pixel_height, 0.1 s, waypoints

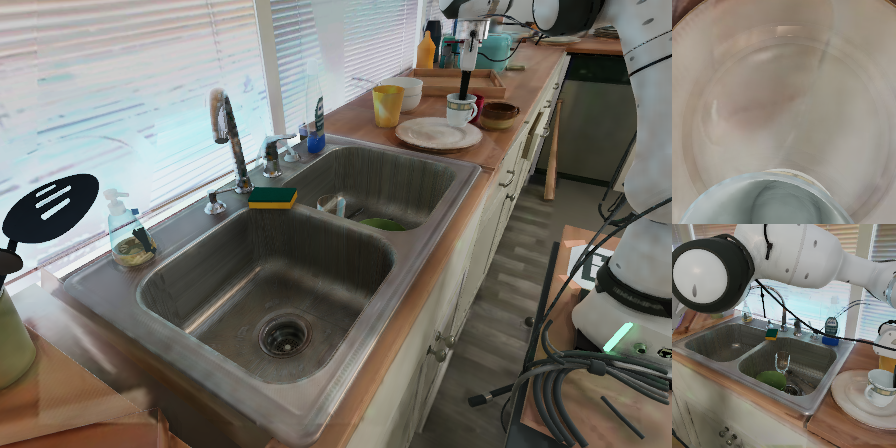R 378 331 1127, -4 99 -14, 28 15 95, 6. Camera 445, -2 58 82, 100 3 0

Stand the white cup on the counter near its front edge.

R479096113500500500494
